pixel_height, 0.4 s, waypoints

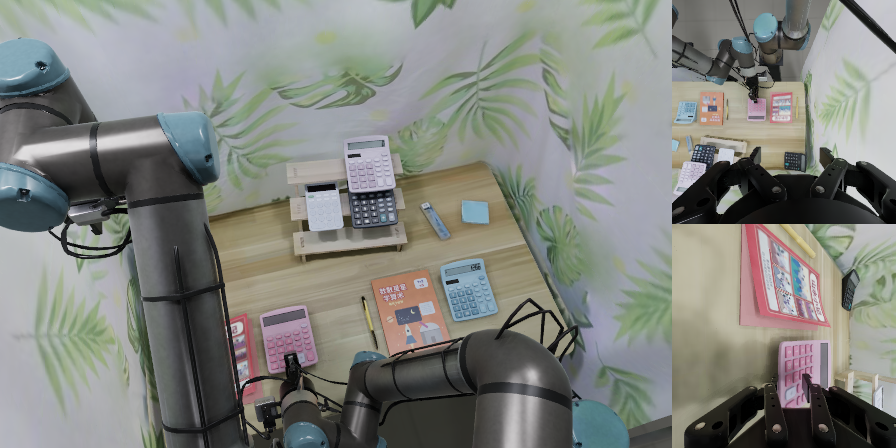R -104 1164 320, -16 71 69, -16 -70 69, 38. L -321 663 400, 0 100 0, -97 0 -24, 87. Camera 1201, 0 86 51, 100 0 0

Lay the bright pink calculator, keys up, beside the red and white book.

R294372063500500500501 L131223538500500500501
